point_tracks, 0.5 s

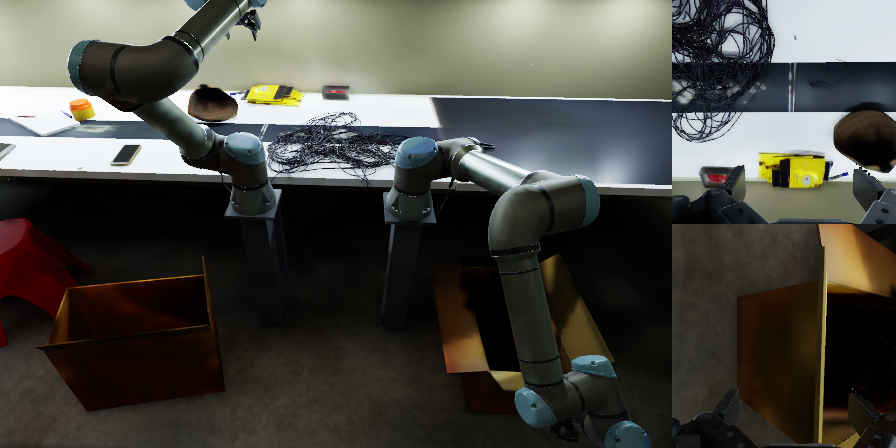R 592 488 1083, 4 18 98, 4 -98 18, 88. L -321 -637 1345, 3 34 94, -100 -3 5, 87. Camera 1419, 0 -77 -64
0: (575.5, 414.3, 0.965)
1: (552.1, 422.3, 1.073)
2: (549.9, 380.7, 1.092)
10: (232.3, 7.7, 1.233)
11: (226.7, 37.7, 1.348)
12: (257.7, 38.0, 1.343)

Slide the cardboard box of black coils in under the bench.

0: (571.3, 423.9, 0.981)
1: (548.5, 430.4, 1.090)
2: (546.6, 389.4, 1.108)
